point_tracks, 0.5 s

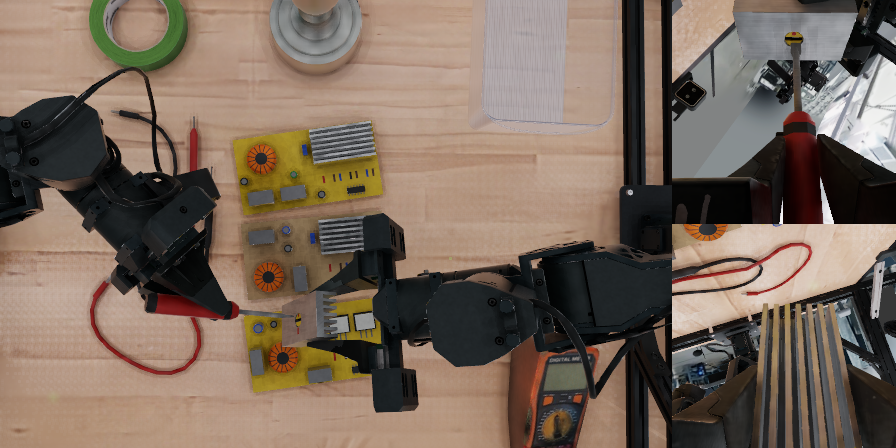R -17 95 533, -90 18 40, 3 94 -34, 44. L -115 77 494, 66 74 13, 50 -31 -81, 17. Camera 704, 4 -3 -100
0: (435.0, 305.1, 0.485)
1: (318.1, 287.7, 0.544)
2: (319.6, 351.4, 0.523)
10: (121.0, 211.2, 0.479)
11: (219.3, 303.0, 0.479)
12: (207.1, 310.1, 0.509)

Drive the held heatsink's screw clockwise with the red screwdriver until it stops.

0: (434.9, 305.1, 0.485)
1: (318.6, 309.0, 0.537)
2: (319.1, 328.9, 0.530)
10: (132.0, 213.4, 0.483)
11: (226.3, 306.1, 0.490)
12: (219.5, 309.8, 0.506)
